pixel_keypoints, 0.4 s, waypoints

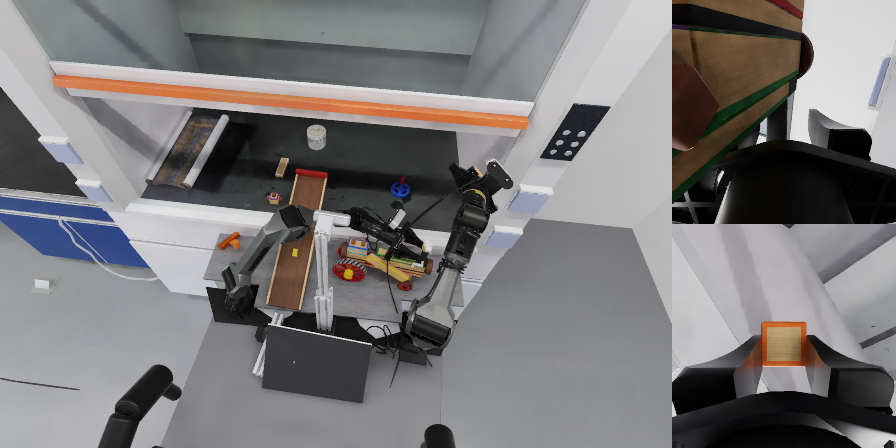R 366 -127 974, 33 -52 79, -71 -69 -16, 31. L 260 85 1159, 85 46 -27, 52 -64 57, 47. Camera 1108, 1 -58 -82

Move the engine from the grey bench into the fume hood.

R636460500642436499633421501 L544490464584500471576528470
